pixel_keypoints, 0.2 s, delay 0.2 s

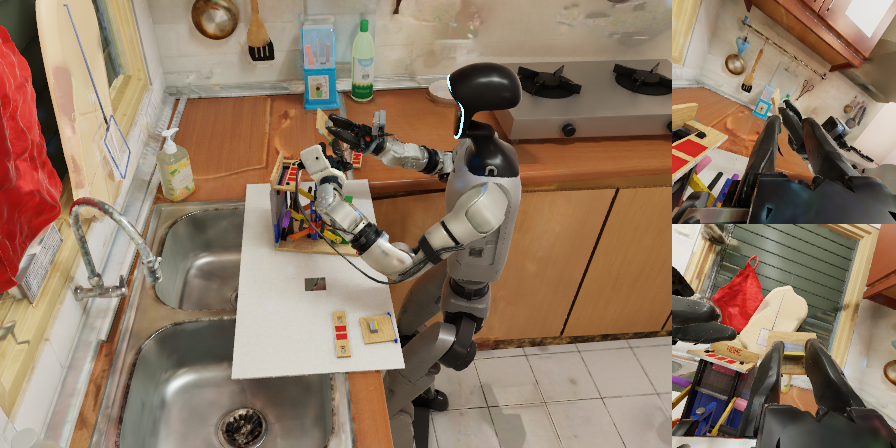R -7 -229 1338, -86 -33 -39, 3 -80 60, 22. L -16 -175 1263, -1 -81 58, 87 -30 -39, 22. Camera 919, 0 -77 -64

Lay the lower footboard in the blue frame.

R542384496500359498500350488 L493445500502376499484388501
